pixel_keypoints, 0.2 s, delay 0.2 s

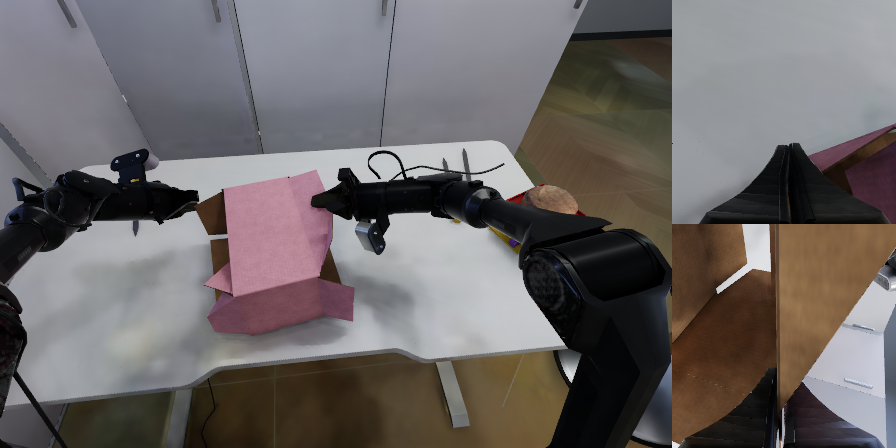R -31 -38 628, -94 3 35, -31 -54 -78, 3. L -283 -38 671, 31 -2 95, 94 -17 -31, 0. Camera 607, 0 -65 -76

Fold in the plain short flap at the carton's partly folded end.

R547464499484474495481465501 L327491473383491476374493477
